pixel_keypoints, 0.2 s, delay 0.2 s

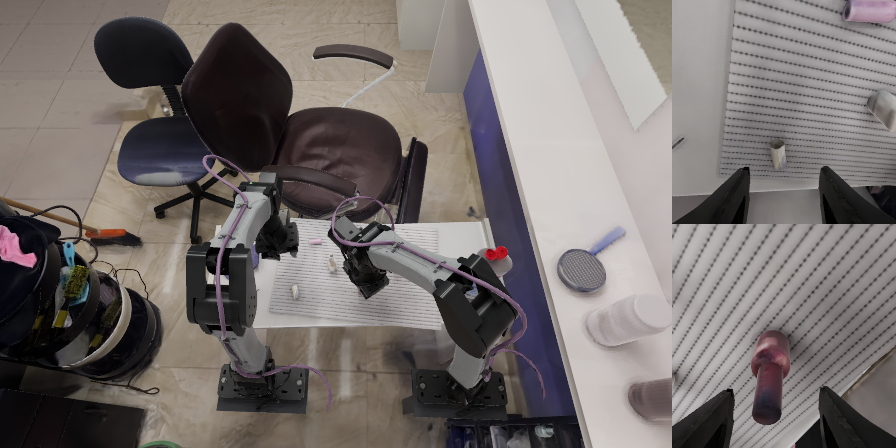R 72 152 938, 3 48 88, 56 72 -41, 45. L -127 79 949, 18 56 81, 98 -21 -7, 38. Camera 974, -2 -48 -88

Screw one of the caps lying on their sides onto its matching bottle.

R530563500520573502537607498 L435510502458551497439557493
